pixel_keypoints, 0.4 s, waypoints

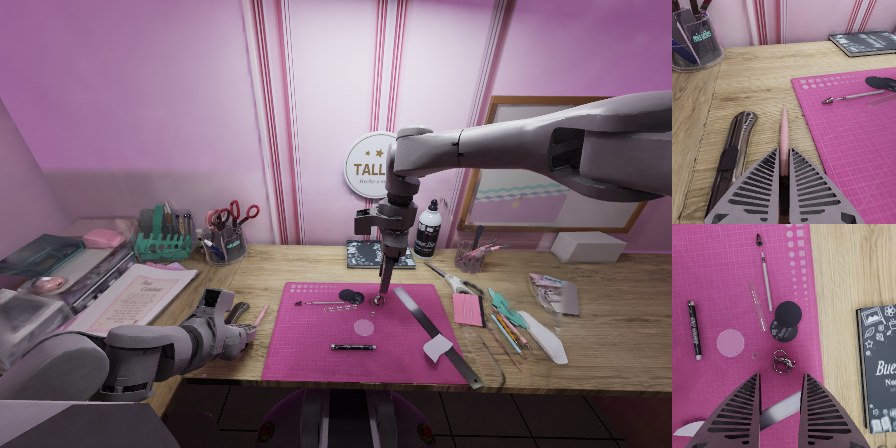R 128 153 734, -5 86 51, 13 -50 86, 55. L -211 260 669, 16 25 95, 98 10 -19, 10. Base. Camera 584, 0 -86 -51

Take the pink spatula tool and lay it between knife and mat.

R555530500547600495547569505 L390667500425659497407654503
